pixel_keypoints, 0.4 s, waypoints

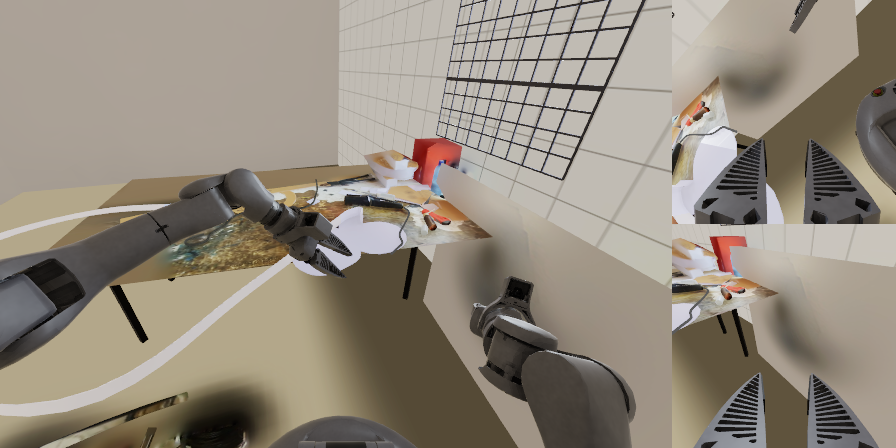R 378 215 644, 43 15 89, 84 28 -46, 61. L 20 106 721, 65 52 56, -27 84 -47, 56. Base. Camera 599, 1 -86 -50

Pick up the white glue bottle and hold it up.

R663648500637623503679647498 L476527500504581497511539503 B518490511
